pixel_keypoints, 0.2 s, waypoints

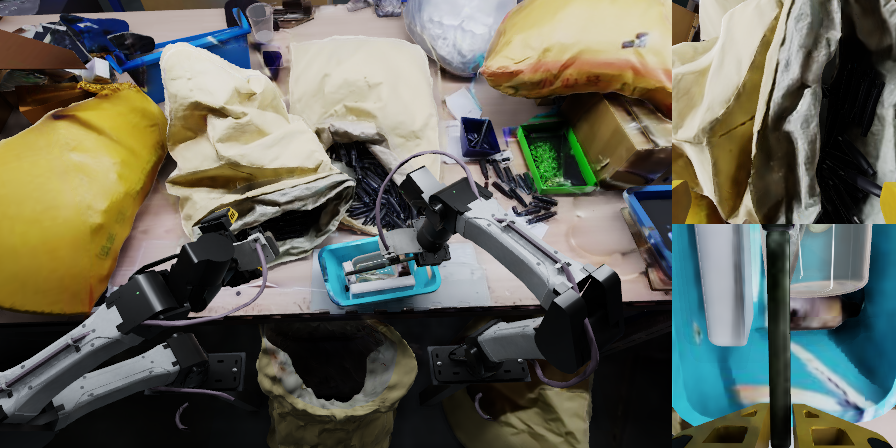R 180 67 862, -7 44 90, -17 -89 42, 8. L -178 24 774, 25 -48 84, 42 84 35, 84. Camera 926, -2 -50 -87

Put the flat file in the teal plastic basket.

R600524528586565525583552521 L378572499421549498396487501
